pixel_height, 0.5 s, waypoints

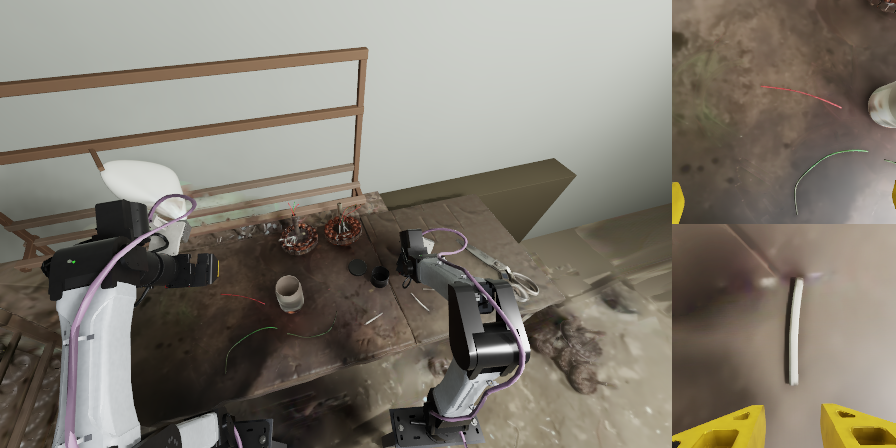R 249 769 470, 25 83 50, 89 0 -45, 24. L -324 509 305, -4 87 49, 100 1 7, 94. Camera 817, 0 76 65, 100 0 0

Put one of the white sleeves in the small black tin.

R415267026501502500499 L186271308
